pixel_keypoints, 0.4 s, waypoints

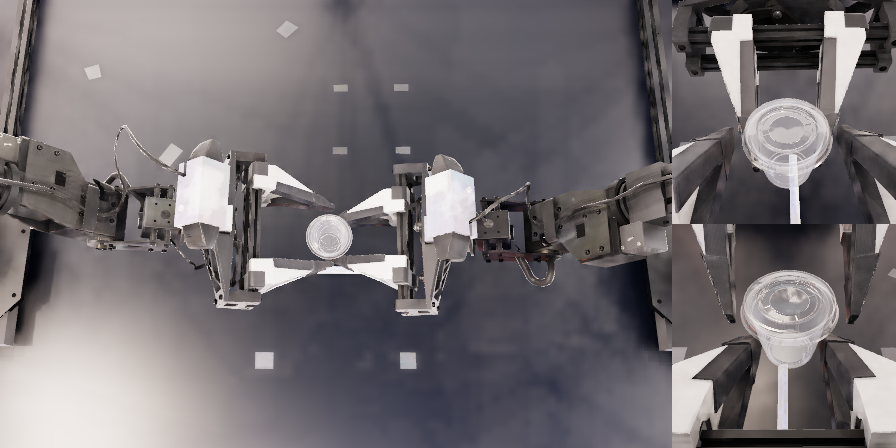R 1 19 720, -96 7 28, 1 -96 27, 31. L -14 12 697, 94 10 31, -1 96 -27, 55. Camera 814, -1 -28 -96

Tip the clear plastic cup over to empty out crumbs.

R614516500501556501501497499 L366484447482561471483459470
